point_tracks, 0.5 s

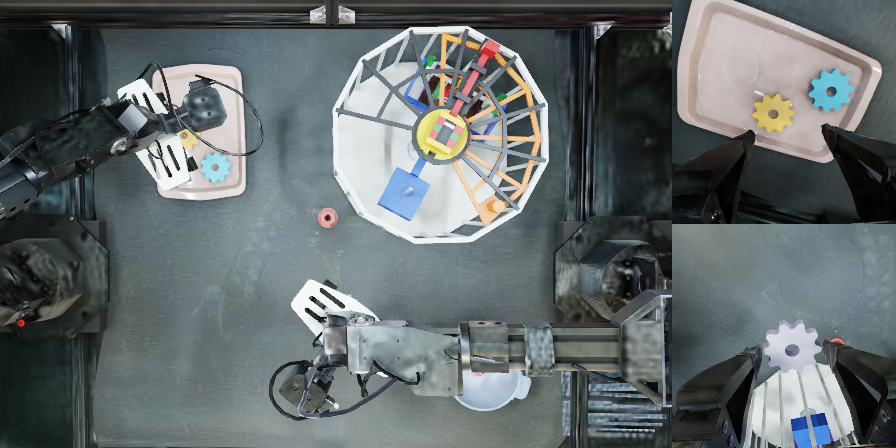R 11 125 746, -9 3 100, -78 -62 -5, 52. L -247 -130 818, 11 -11 99, 40 91 6, 60. Camera 897, 1 3 -100
0: (353.9, 325.4, 0.626)
1: (363.2, 326.9, 0.747)
2: (323.8, 296.3, 0.744)
10: (141.2, 136.4, 0.700)
11: (188.7, 164.2, 0.821)
12: (167.2, 116.9, 0.816)

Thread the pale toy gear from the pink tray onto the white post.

0: (372.2, 298.7, 0.577)
1: (377.6, 300.9, 0.698)
2: (342.0, 273.4, 0.696)
10: (138.5, 126.7, 0.712)
11: (186.2, 155.2, 0.833)
12: (163.7, 109.0, 0.829)
